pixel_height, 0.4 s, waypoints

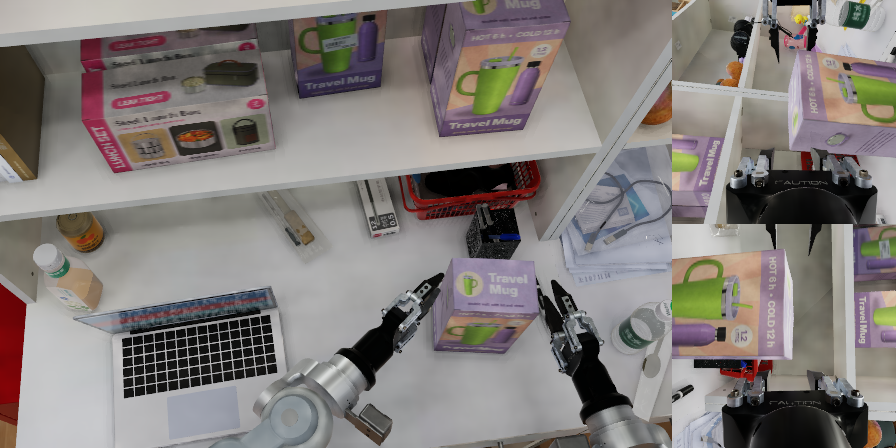R 324 944 343, -21 17 96, 0 -99 17, 46. L 151 941 355, 69 12 72, 0 99 -16, 46. Camera 1172, 0 90 44, 100 0 0

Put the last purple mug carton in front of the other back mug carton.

R537301186499500501499 L439295187499498501499
